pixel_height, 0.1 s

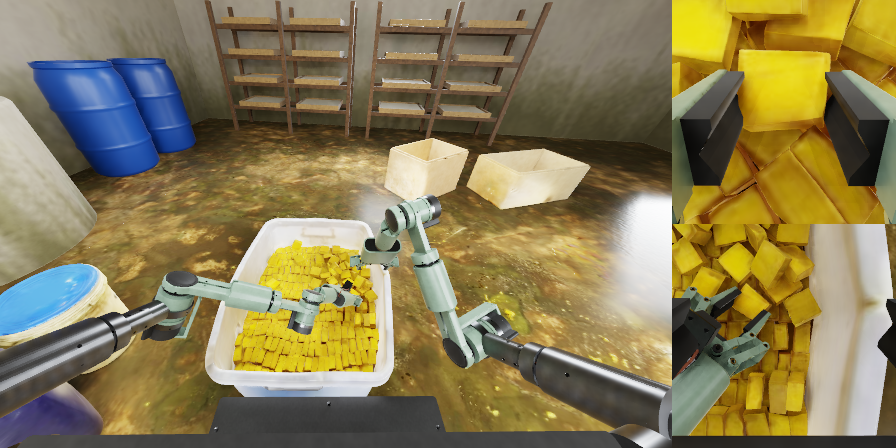R 132 585 522, 0 91 41, 100 -1 0, 75. L 81 781 550, 41 74 53, 79 0 -61, 36. Base. Camera 1027, 1 61 79, 100 -2 0

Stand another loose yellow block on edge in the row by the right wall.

R371268441500500500500 L352294259497498498495 B500500500
